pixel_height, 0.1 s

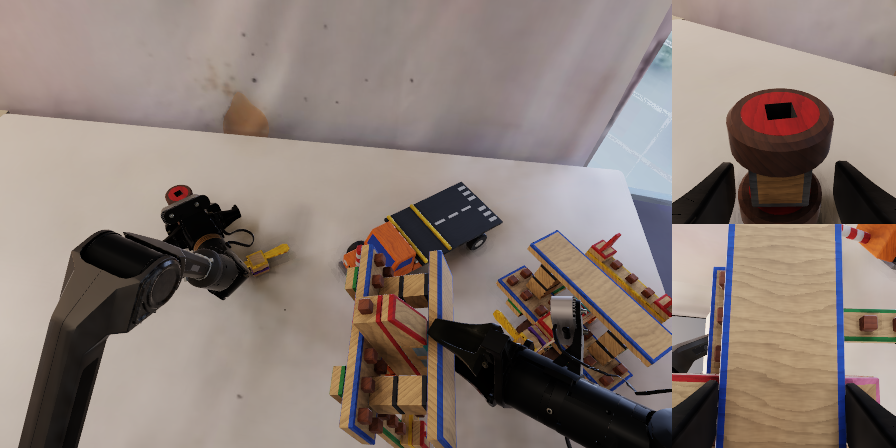R 131 494 205, -71 36 60, 41 91 -6, 63. L -295 692 564, -52 25 82, 84 -1 54, 54. Camera 733, 0 79 61, 100 0 0

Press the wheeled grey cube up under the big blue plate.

R450344239500500500459 L188211040499501500501
